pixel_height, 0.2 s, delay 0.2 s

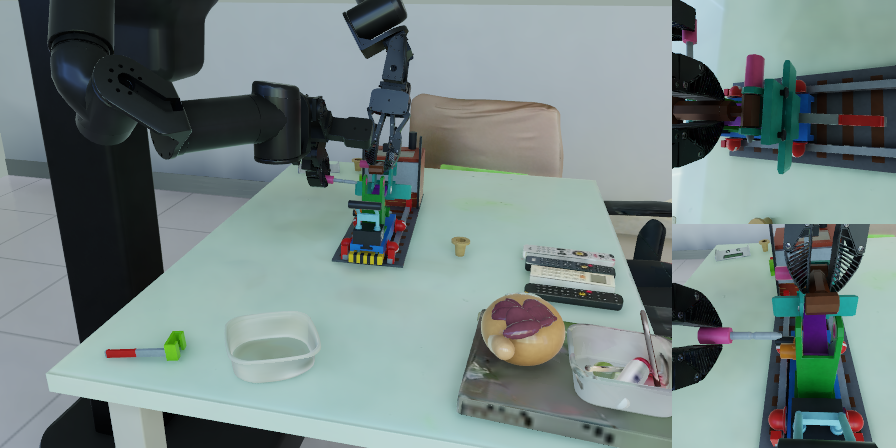R -31 394 1245, 16 72 67, -18 69 -70, 16. L 91 378 1282, -17 94 -31, 97 9 -24, 19. Camera 556, 0 37 93, 100 0 0

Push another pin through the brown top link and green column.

R326177163500500500484 L380165179500500500481
